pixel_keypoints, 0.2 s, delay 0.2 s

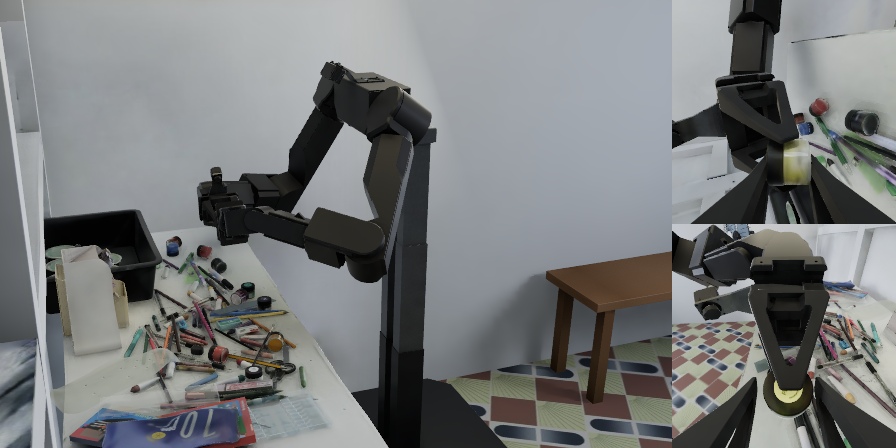R -273 -6 1922, 33 47 -82, -94 15 -30, 45. L -272 -1 1909, -30 2 95, 13 99 3, 29. Base. Camera 806, 0 -94 -34

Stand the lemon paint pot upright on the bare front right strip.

R380464500398495498382498502 L399498500392511500389488500 B500500500
